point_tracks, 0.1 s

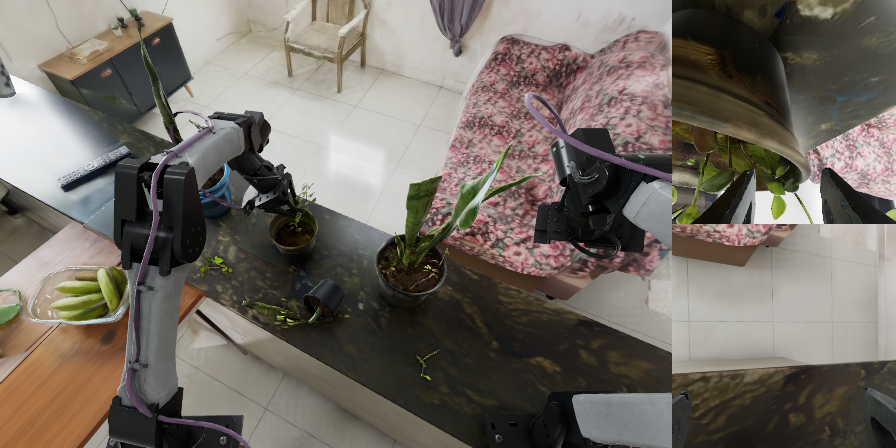R 437 24 593, 53 30 79, 81 9 -58, 89. L -100 -38 786, 50 55 67, -3 -76 65, 32. Camera 692, 0 -59 -80
0: (588.4, 215.8, 0.498)
1: (547.5, 234.3, 0.625)
2: (624.2, 241.3, 0.562)
10: (259.4, 174.4, 0.706)
11: (293.6, 199.8, 0.803)
12: (292.5, 216.0, 0.769)

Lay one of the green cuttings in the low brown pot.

0: (588.3, 216.0, 0.498)
1: (547.1, 234.3, 0.625)
2: (624.2, 241.4, 0.562)
10: (243.3, 171.3, 0.665)
11: (280.7, 196.9, 0.765)
12: (278.1, 215.0, 0.734)
